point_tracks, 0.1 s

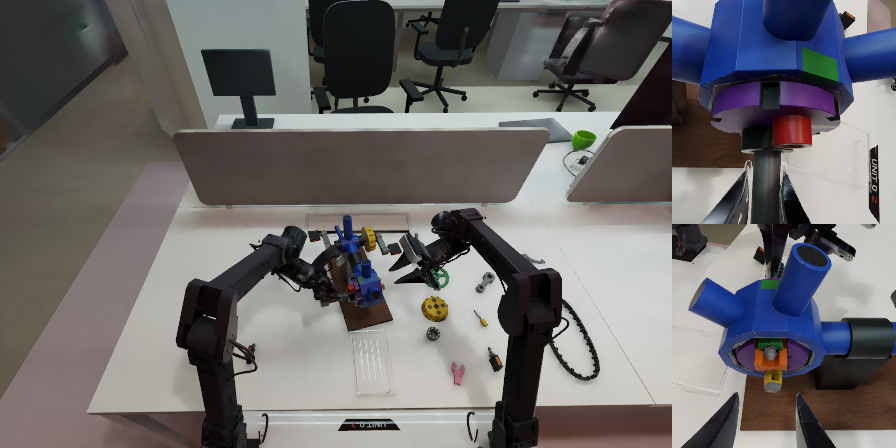R 160 135 851, -83 51 23, -26 -72 64, 35. L 13 189 856, 77 52 39, 24 32 -91, 17. Camera 890, 0 -67 -74
0: (437.6, 252.9, 0.823)
1: (400.7, 284.0, 0.833)
2: (392.6, 266.8, 0.869)
10: (304.5, 274.7, 0.810)
11: (342.7, 299.0, 0.840)
12: (339.1, 291.7, 0.873)

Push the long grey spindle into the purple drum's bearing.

0: (437.7, 252.8, 0.823)
1: (400.8, 283.9, 0.833)
2: (392.7, 266.6, 0.869)
10: (304.9, 274.2, 0.810)
11: (343.7, 299.6, 0.834)
12: (339.0, 290.2, 0.878)
